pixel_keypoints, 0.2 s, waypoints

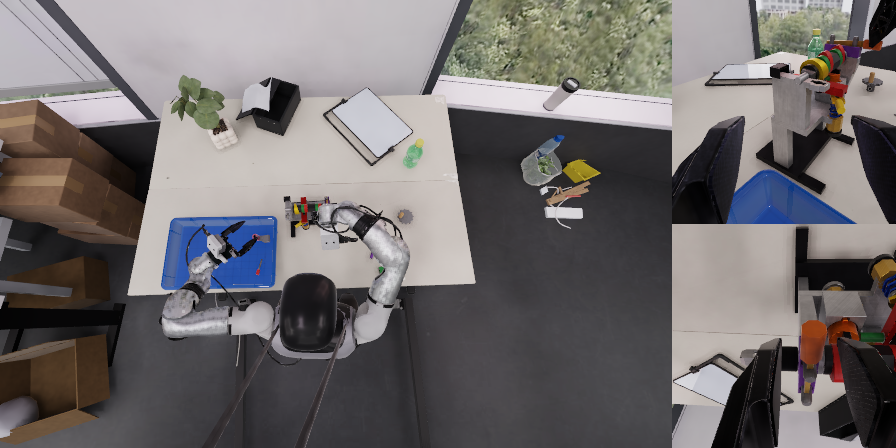R -22 -18 893, -1 1 100, -100 8 -1, 31. L -263 22 887, 75 -61 26, 66 72 -21, 60. Camera 1053, 1 -30 -95

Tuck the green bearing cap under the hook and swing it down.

R492488473502489477483492476 L379549500422527499404495501
